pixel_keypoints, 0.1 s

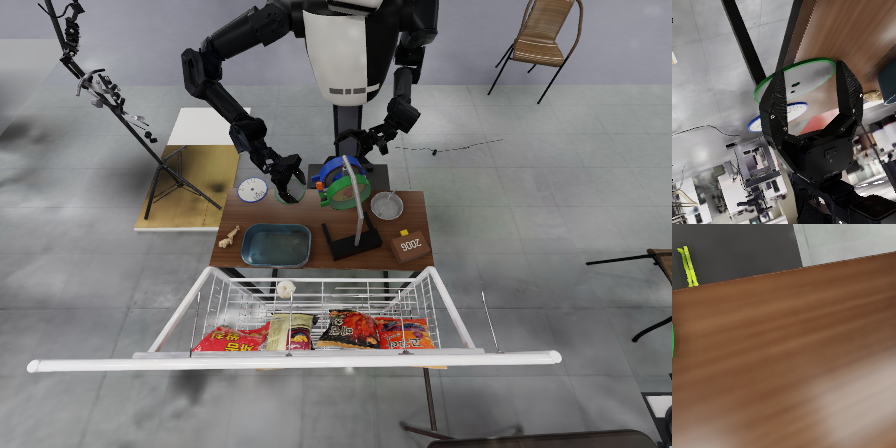R -138 -120 1124, 52 52 68, -27 85 -45, 91. L -6 -297 1136, -92 40 7, -34 -67 -66, 91. Camera 953, 0 -46 -89

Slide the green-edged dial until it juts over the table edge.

R450431501472443502464474502
